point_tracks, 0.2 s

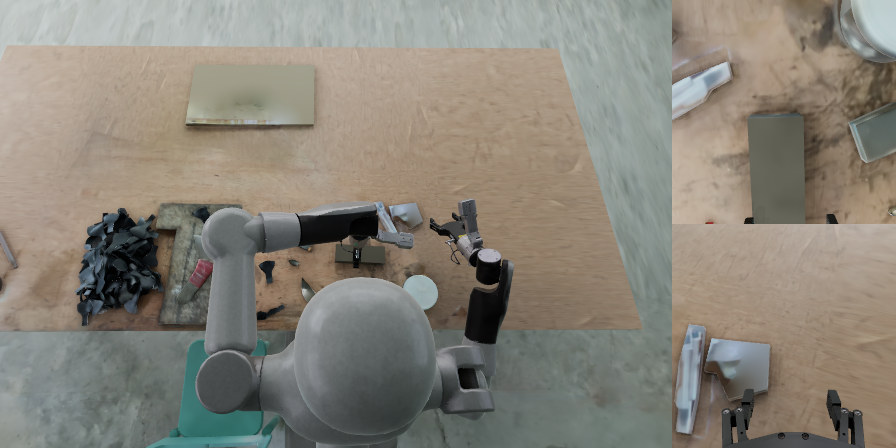R 356 -15 1142, -20 -52 83, 97 -24 9, 69. L 68 96 1147, 1 37 93, -6 93 -37, 69. Camera 1179, 2 -34 -94
0: (462.3, 239.8, 1.042)
1: (431.2, 222.7, 1.138)
2: (456.7, 216.3, 1.146)
10: (358.2, 241.3, 1.036)
11: (355.9, 266.2, 1.131)
12: (356.8, 240.3, 1.164)

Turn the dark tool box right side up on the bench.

10: (356.9, 239.1, 1.037)
11: (353.5, 263.1, 1.134)
12: (354.6, 237.1, 1.165)
